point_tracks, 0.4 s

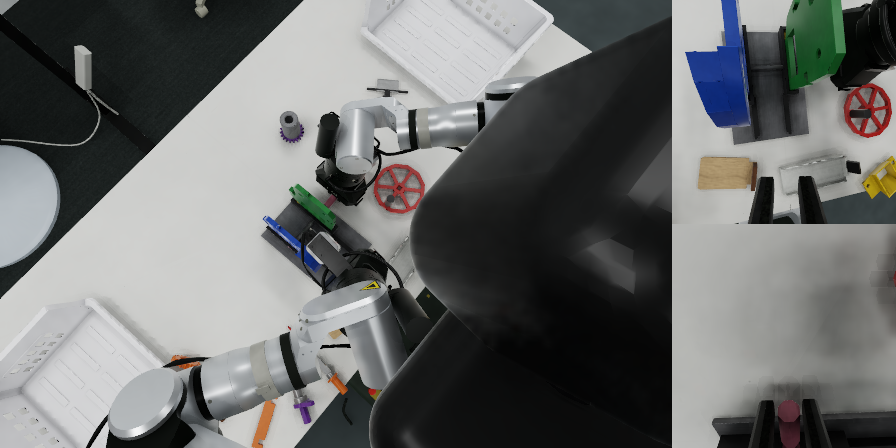R 0 -72 938, -13 34 93, 76 64 -13, 23. L 25 87 728, -10 -20 98, 70 -71 -8, 19. Camera 932, 0 -19 -98
0: (343.5, 170.6, 0.826)
1: (329.4, 188.3, 0.941)
2: (342.8, 199.5, 0.935)
10: (359.7, 295.0, 0.611)
11: (357.0, 263.4, 0.727)
12: (342.4, 278.1, 0.730)

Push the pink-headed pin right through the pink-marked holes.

0: (346.1, 168.5, 0.828)
1: (331.8, 186.6, 0.942)
2: (345.2, 197.6, 0.937)
10: (359.6, 295.1, 0.611)
11: (357.0, 263.6, 0.727)
12: (342.5, 278.1, 0.730)
